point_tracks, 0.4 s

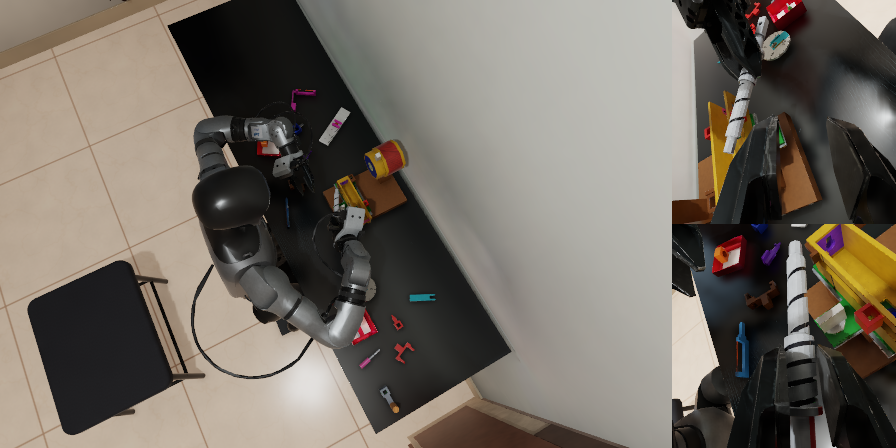R 1 -14 1161, -27 -57 78, 91 12 40, 18. L -79 -91 1158, 38 88 27, -87 25 43, 28. Camera 1257, 0 -28 -96
0: (349.4, 245.7, 1.068)
1: (330.1, 217.9, 1.153)
2: (342.9, 219.6, 1.169)
10: (288.4, 148.9, 1.126)
11: (299.4, 192.8, 1.168)
12: (314.4, 187.8, 1.148)

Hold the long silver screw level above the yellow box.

0: (346.5, 243.6, 1.077)
1: (328.2, 216.4, 1.163)
2: (334.8, 217.1, 1.172)
10: (294.4, 147.0, 1.132)
11: (304.7, 190.6, 1.176)
12: (319.4, 186.1, 1.155)
